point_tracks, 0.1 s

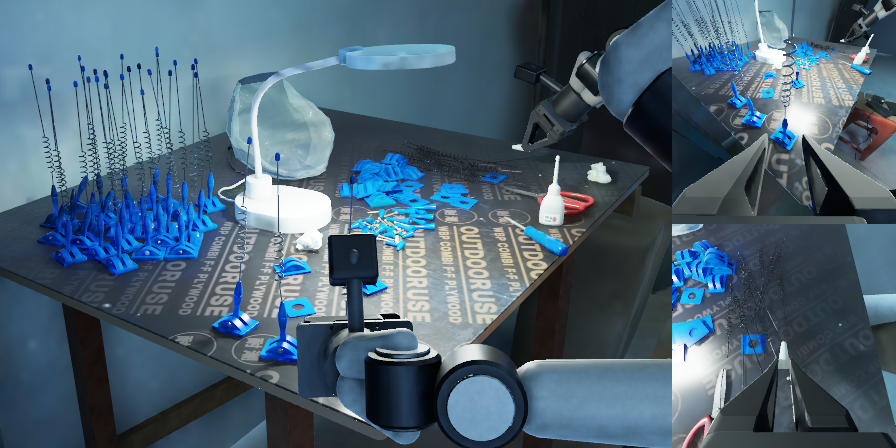R 341 -140 1401, -49 57 66, 61 -31 73, 14. L 13 113 785, -5 -5 100, 100 -3 5, 41. Camera 486, -1 -92 -40
0: (577.2, 98.4, 1.322)
1: (525.9, 146.7, 1.389)
2: (534.3, 142.1, 1.414)
10: (358.4, 367.1, 0.666)
11: (379.9, 337.5, 0.787)
12: (318.1, 340.1, 0.784)

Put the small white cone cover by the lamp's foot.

0: (573.0, 90.3, 1.306)
1: (520.6, 140.0, 1.368)
2: (526.4, 136.0, 1.390)
10: (358.3, 367.0, 0.666)
11: (380.5, 337.4, 0.787)
12: (317.3, 340.0, 0.784)
